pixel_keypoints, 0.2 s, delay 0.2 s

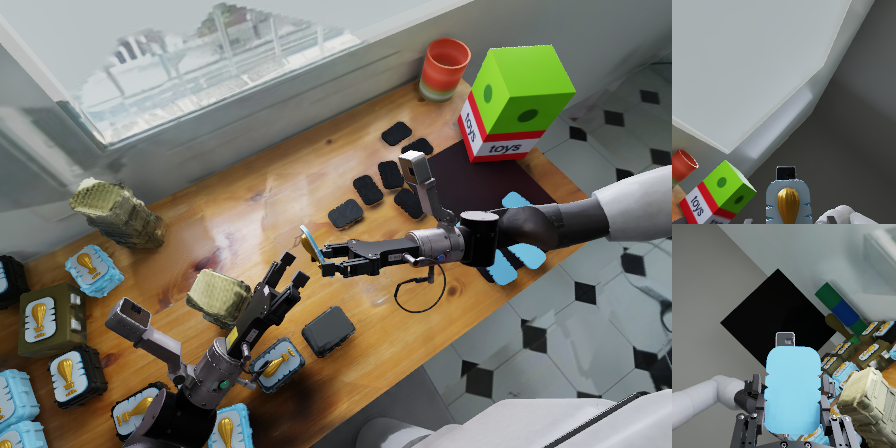R -12 52 518, -95 10 -30, -32 -25 91, 49. L -61 64 504, 59 -81 -1, 33 25 -91, 70. Camera 772, 1 -43 -90

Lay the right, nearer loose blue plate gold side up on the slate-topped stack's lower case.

R567539500496564519486546482 L413654499473568494457534503
